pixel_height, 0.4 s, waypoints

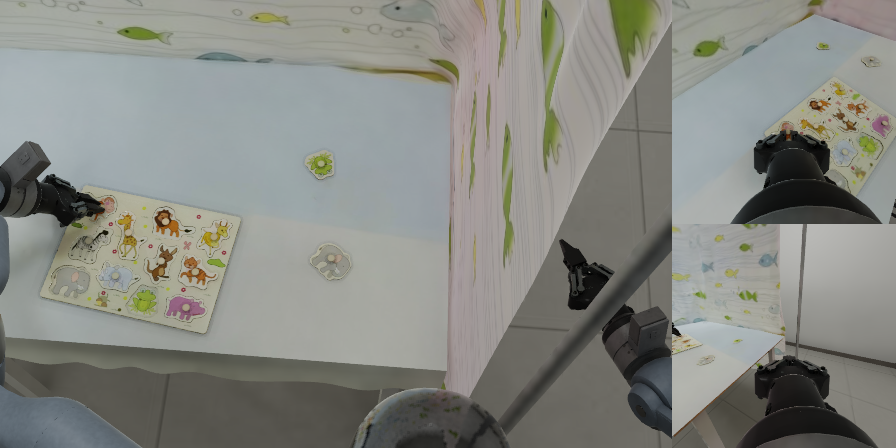R 361 1308 555, -33 31 89, 94 1 34, 0. L -414 1405 667, 41 86 30, 58 0 -81, 12. Camera 1425, 0 91 41, 100 0 0

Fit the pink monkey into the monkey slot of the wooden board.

R563244118500500500500 L099207021499501500515
